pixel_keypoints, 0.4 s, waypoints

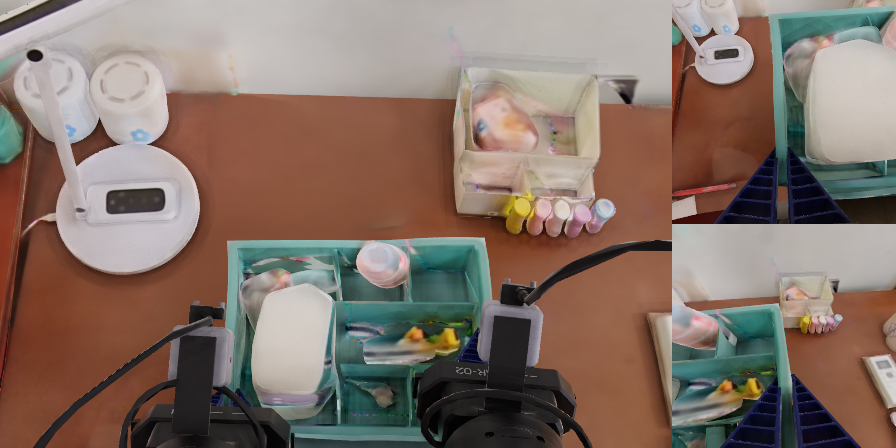R 132 98 794, 6 -50 86, 100 7 -3, 12. L -92 149 789, 2 -29 96, 100 3 -2, 10. Camera 1008, 0 -42 -91

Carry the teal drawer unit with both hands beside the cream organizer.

R663809493639664493662666494 L370863494406756495382754494
